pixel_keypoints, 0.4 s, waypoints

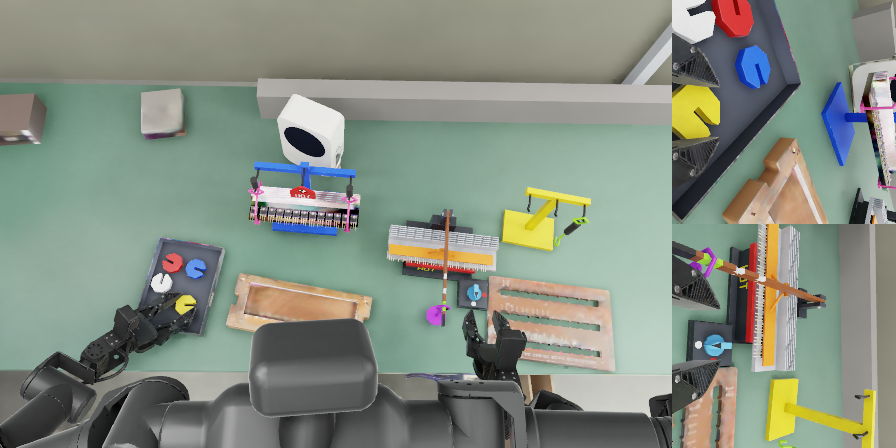R 329 204 1145, 5 -54 84, 100 6 -2, 47. L -369 196 1276, 61 -39 69, 71 65 -26, 48. Camera 1278, 1 -38 -92

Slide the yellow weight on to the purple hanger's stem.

R660699500631636500665639500 L306656487353621492346611483
